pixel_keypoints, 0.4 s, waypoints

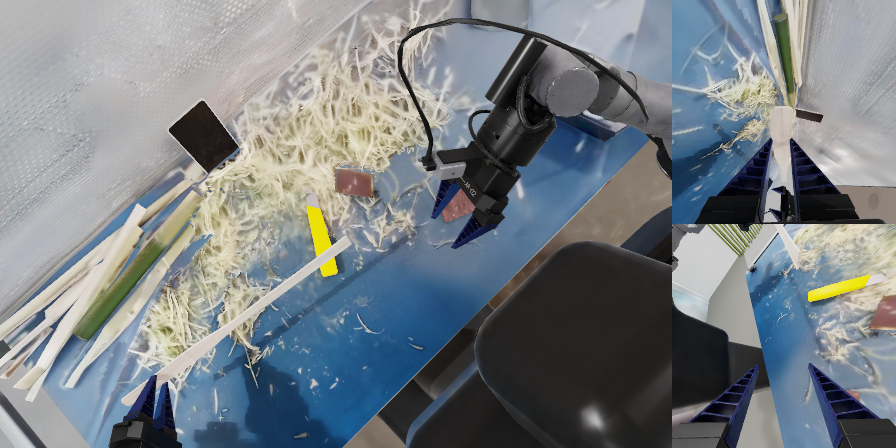R 180 7 853, -46 73 50, -31 -66 68, 72. L -277 250 803, -12 -71 70, -38 -62 -69, 26. Camera 979, -1 -17 -98

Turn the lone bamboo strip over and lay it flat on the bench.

R680414554638505595616435557 L316820527342735576350747541
